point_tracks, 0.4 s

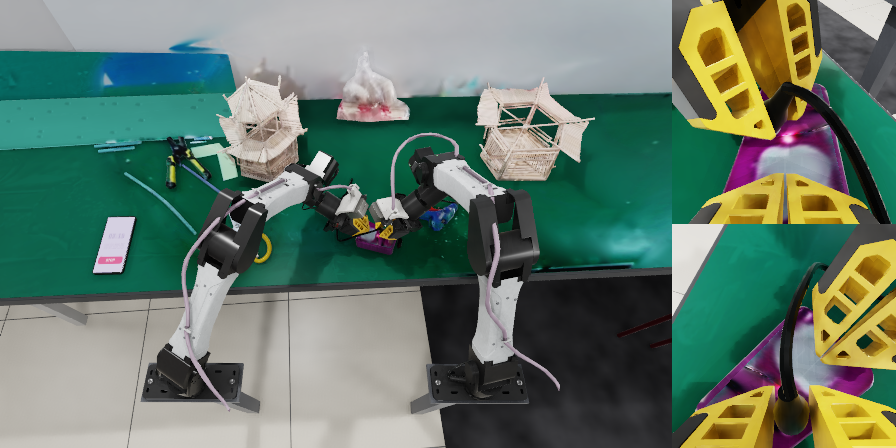R 115 16 985, -65 55 53, -40 -83 39, 16. L 72 12 1001, 83 52 21, -39 80 -46, 0. Camera 929, 0 -48 -88
0: (418.9, 202.1, 0.922)
1: (385.5, 236.4, 0.978)
2: (379.1, 224.3, 0.992)
10: (324.8, 203.1, 0.975)
11: (363.1, 231.8, 0.996)
12: (365.9, 225.4, 1.005)

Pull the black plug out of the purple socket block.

0: (421.5, 194.7, 0.900)
1: (382.6, 224.6, 0.957)
2: (379.2, 217.4, 0.964)
10: (323.6, 208.9, 0.994)
11: (359.8, 237.9, 1.020)
12: (362.4, 231.8, 1.030)
